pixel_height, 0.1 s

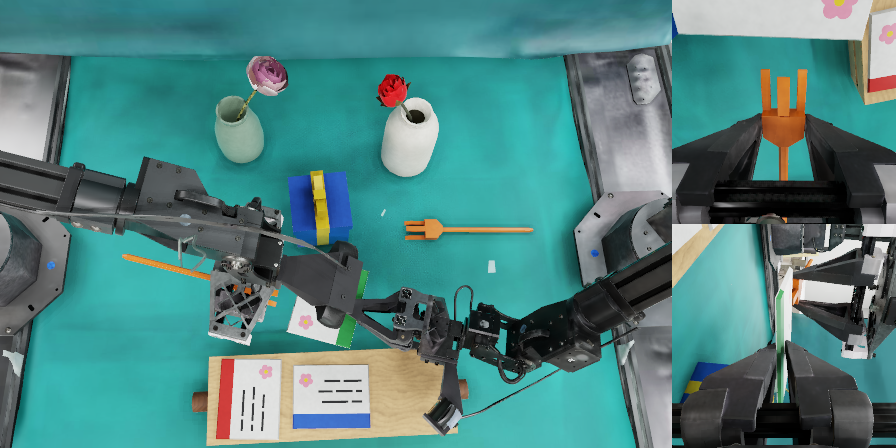R 28 688 133, -96 13 23, -13 -99 3, 2. L -98 685 159, -10 99 2, -22 -1 -98, 29. Camera 827, 1 94 33, 100 -2 0

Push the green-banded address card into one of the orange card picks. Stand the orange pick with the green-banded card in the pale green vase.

R349309141500500501498 L252286147500500499489
